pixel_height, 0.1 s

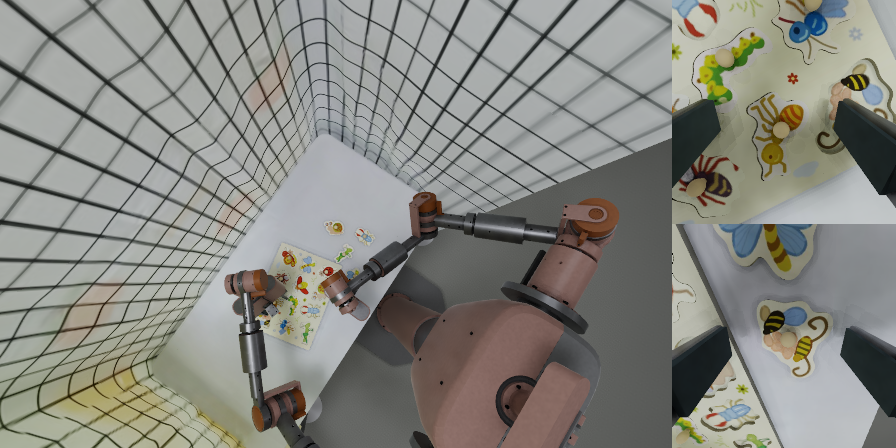R 33 1177 -85, 0 100 1, 81 1 -59, 74. L -197 1175 -109, 22 94 -26, -77 0 -64, 74. Camera 1213, 0 99 13, 100 0 0

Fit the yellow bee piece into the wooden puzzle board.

R344286050500526500503 L285303047503498502504
